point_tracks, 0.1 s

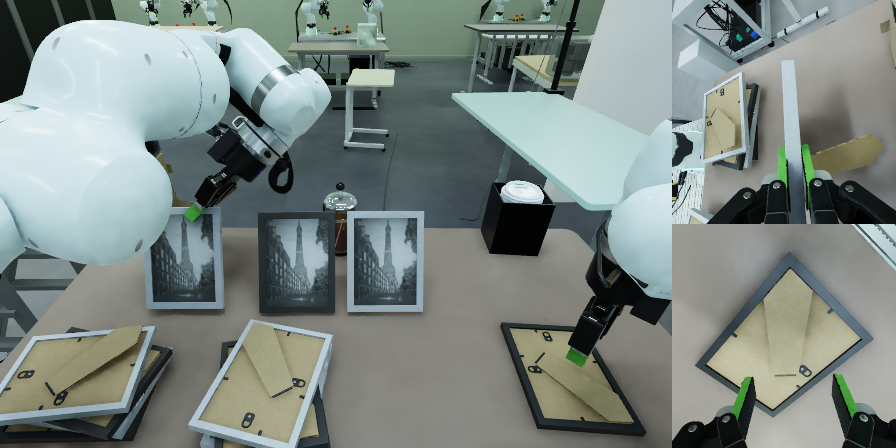R 374 182 581, -1 84 54, -75 35 -56, 72. L -272 -21 745, -70 71 5, 0 -7 100, 14. Camera 565, 0 -84 -54
0: (617.4, 284.5, 0.516)
1: (596.9, 329.6, 0.606)
2: (572.7, 361.8, 0.555)
10: (237.7, 168.1, 0.739)
11: (198.1, 212.8, 0.762)
12: (191.6, 213.5, 0.728)

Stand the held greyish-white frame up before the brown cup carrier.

0: (624.0, 292.9, 0.517)
1: (605.3, 337.3, 0.606)
2: (577.1, 367.9, 0.559)
10: (237.8, 169.9, 0.743)
11: (197.1, 214.4, 0.759)
12: (193.3, 214.8, 0.739)
